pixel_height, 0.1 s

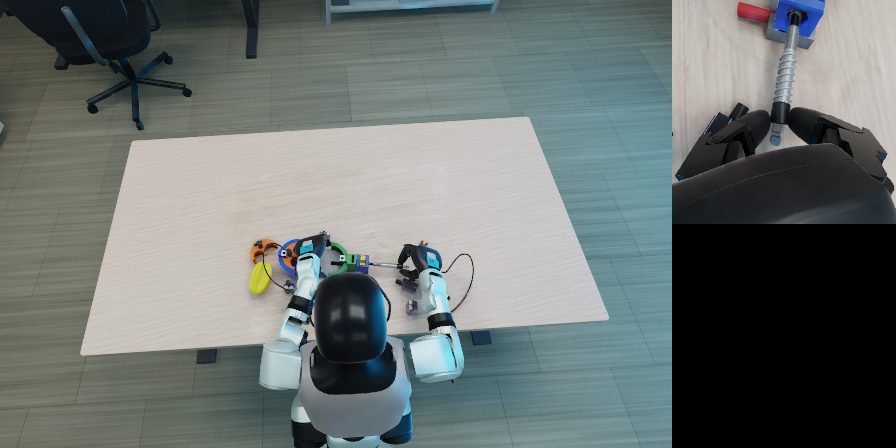R 172 1055 428, -53 84 13, -5 -19 98, 17, tips -11 67 125, -8 90 121, -47 42 56. L -48 1063 450, 42 91 -3, 9 0 100, 88, tips 18 27 125, 20 132 131, 46 40 54. Camera 1105, -2 88 47, 100 2 0

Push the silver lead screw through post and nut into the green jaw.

R399265050500499499483i500500500m500500500 L327260042500500500506t500501500i500499500
